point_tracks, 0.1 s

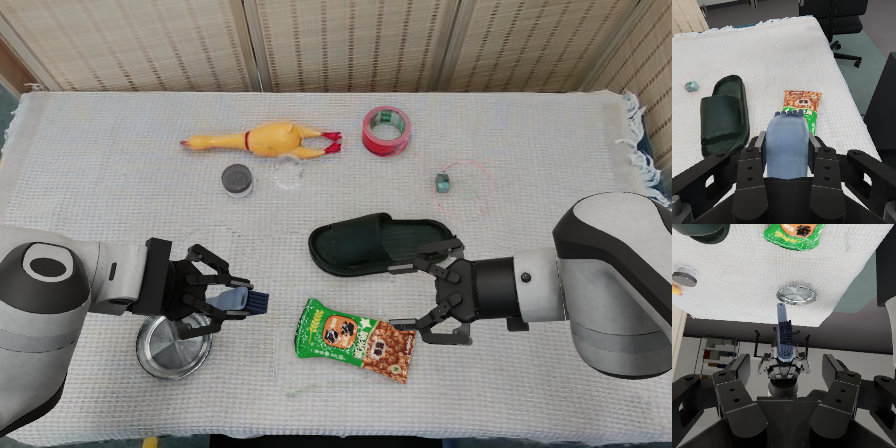R 87 99 648, -90 14 42, -1 94 -34, 64. L -144 111 696, 80 23 55, -6 95 -31, 32. Camera 893, 0 -42 -91
0: (489.3, 288.8, 0.597)
1: (398.1, 266.2, 0.662)
2: (400.0, 326.9, 0.633)
10: (156.1, 286.2, 0.630)
11: (236.2, 317.0, 0.688)
12: (240.6, 281.8, 0.704)

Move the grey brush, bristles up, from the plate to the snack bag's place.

0: (462.7, 276.3, 0.651)
1: (375.8, 252.6, 0.691)
2: (377.5, 310.1, 0.664)
10: (177.4, 275.3, 0.640)
11: (263.0, 292.9, 0.678)
12: (264.4, 279.0, 0.684)
